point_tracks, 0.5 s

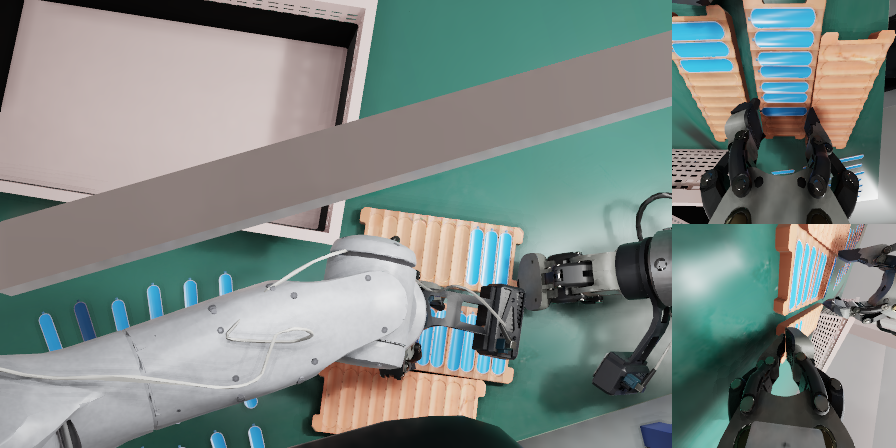R 200 65 1169, -81 15 57, -58 -9 -81, 0. L 78 112 1147, 22 18 96, -15 98 -15, 56. Camera 1186, 0 -16 -99
0: (633.3, 271.2, 1.101)
1: (528.6, 285.4, 1.177)
2: (520.2, 284.6, 1.161)
10: (390.6, 320.2, 1.032)
11: (405.5, 368.1, 1.141)
12: (415.5, 295.9, 1.153)

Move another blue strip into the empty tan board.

0: (633.5, 270.9, 1.101)
1: (528.7, 285.1, 1.177)
2: (520.4, 284.3, 1.161)
10: (389.4, 321.7, 1.043)
11: (402.9, 375.4, 1.151)
12: (415.6, 291.9, 1.164)
